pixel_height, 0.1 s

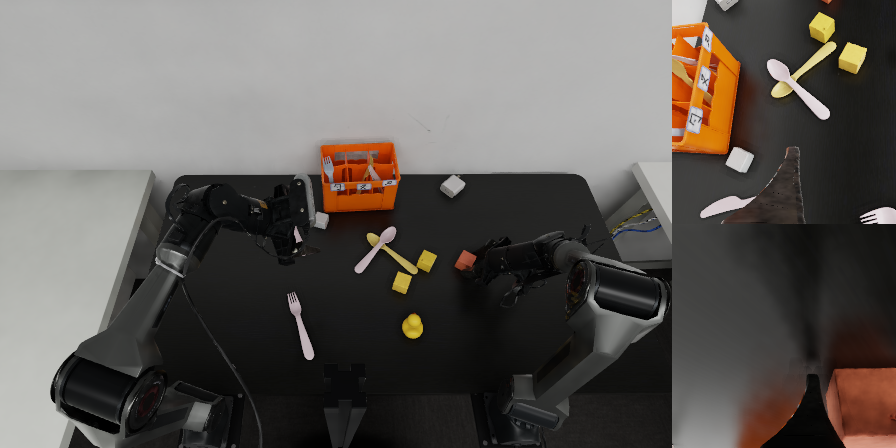R 334 861 428, -43 85 30, -59 -1 -81, 55. L -50 621 381, 59 76 25, 10 24 -97, 69. Camera 880, 0 84 54, 100 0 0

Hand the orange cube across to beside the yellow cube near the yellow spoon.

R475264027499499500501 L311231258500500500501
